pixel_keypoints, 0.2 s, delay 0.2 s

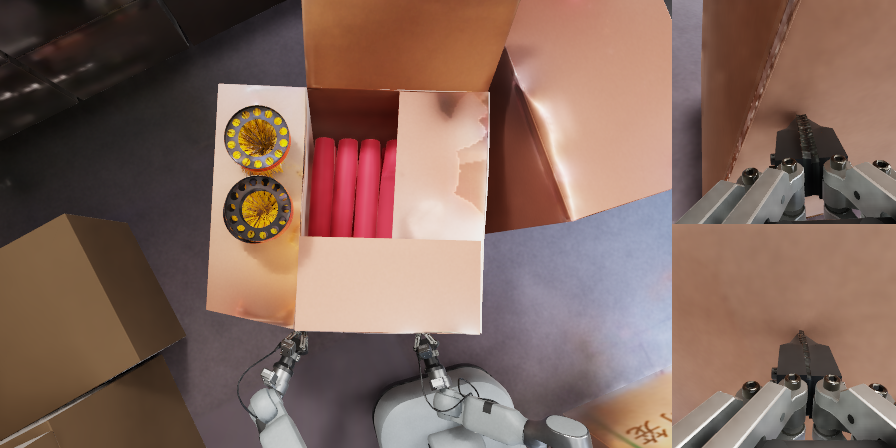R 297 344 1367, -23 -87 44, 89 -37 -27, 0. L -91 323 1268, 41 -75 53, 89 22 -39, 0. Camera 1794, 0 -8 -100

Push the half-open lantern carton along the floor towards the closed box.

R591693503578645504583642504 L457693507476646507471644507
